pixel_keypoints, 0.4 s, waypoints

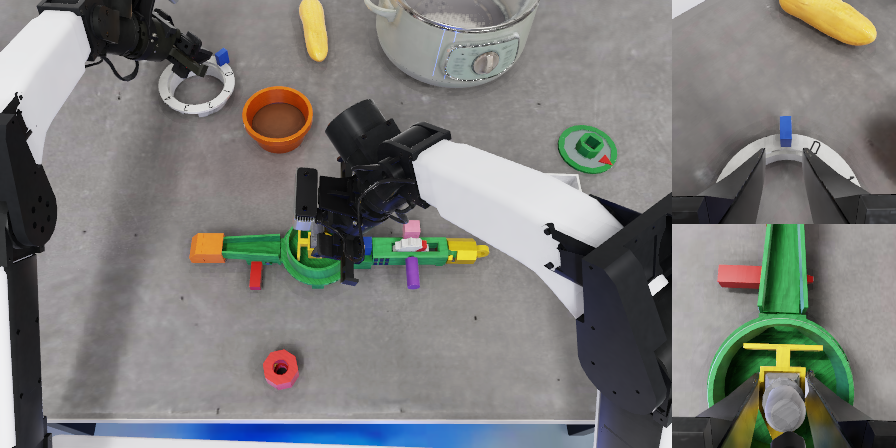R -23 25 731, -48 41 78, 1 -88 47, 26. L -205 -260 839, 46 -13 88, 74 60 -30, 23. Camera 706, 2 -46 -89

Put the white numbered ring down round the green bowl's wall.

R530468500482559496483497504 L309224509377252509360234507
